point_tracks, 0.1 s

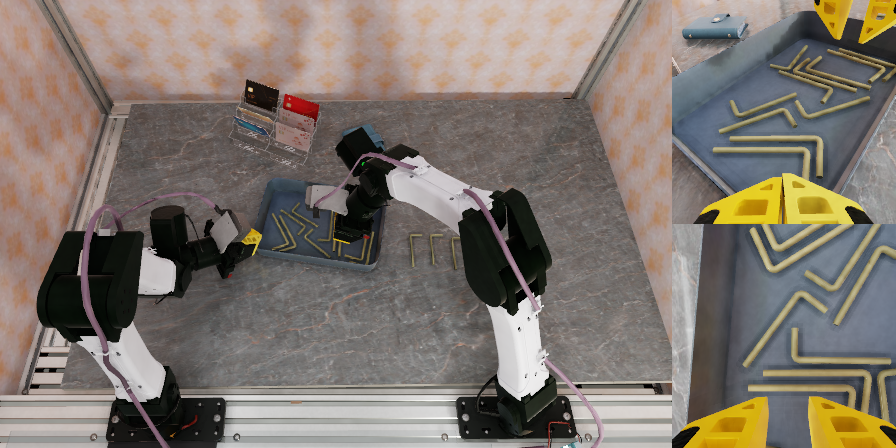R 7 8 1016, -42 45 79, 6 -85 52, 21. L -162 28 1019, 80 -24 55, 50 78 -38, 0. Camera 952, 0 -50 -87
0: (367.5, 198.7, 0.922)
1: (338.8, 237.0, 1.006)
2: (339.9, 219.5, 1.027)
10: (198.4, 254.5, 0.953)
11: (257.5, 242.2, 1.015)
12: (253.1, 234.3, 1.023)

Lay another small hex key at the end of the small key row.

0: (350.7, 201.4, 0.938)
1: (322.3, 235.7, 1.025)
2: (324.5, 217.8, 1.045)
10: (198.6, 260.6, 0.960)
11: (256.5, 250.0, 1.026)
12: (252.1, 242.5, 1.035)
